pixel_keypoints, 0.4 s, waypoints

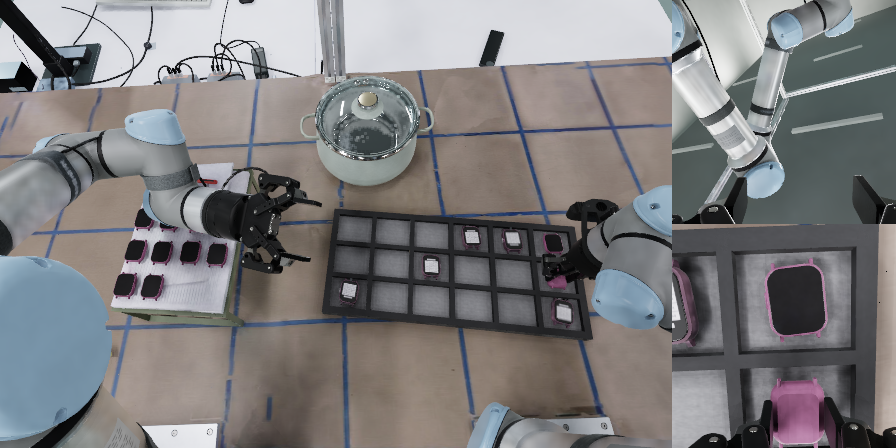R 472 110 779, 5 41 91, 99 9 -10, 38. L -34 10 509, 87 16 -46, 19 -98 3, 74. Camera 813, -5 -41 -91

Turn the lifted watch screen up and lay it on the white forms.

R753537330689558352707562368 L410492500
